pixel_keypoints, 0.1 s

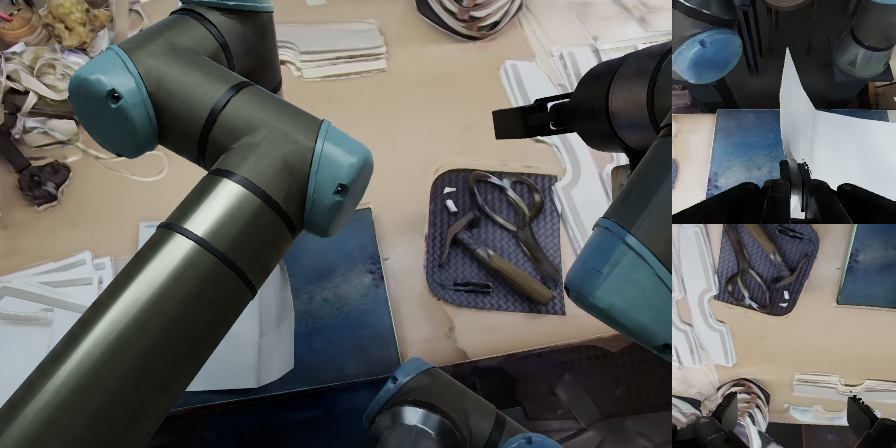R 218 -115 545, -8 -15 98, -98 20 -5, 88. L -77 19 655, 5 72 70, -99 13 -5, 9. Camera 899, 0 -35 -94

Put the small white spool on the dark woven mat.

R777324500 L441426526446537523460535522
